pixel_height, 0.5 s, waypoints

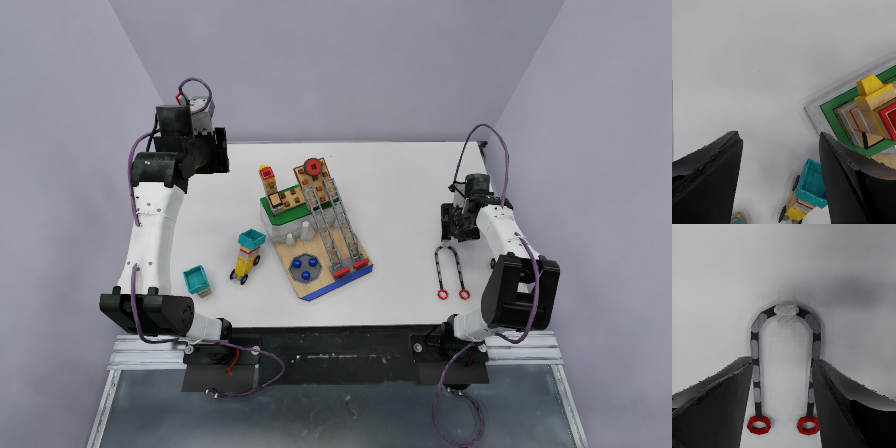R 353 864 474, 0 93 36, 100 0 0, 40. L -289 621 552, 1 60 80, 100 0 -1, 56. Camera 950, 1 86 51, 100 -1 0

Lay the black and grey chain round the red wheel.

R449241045500500500499 L214159329500500500499
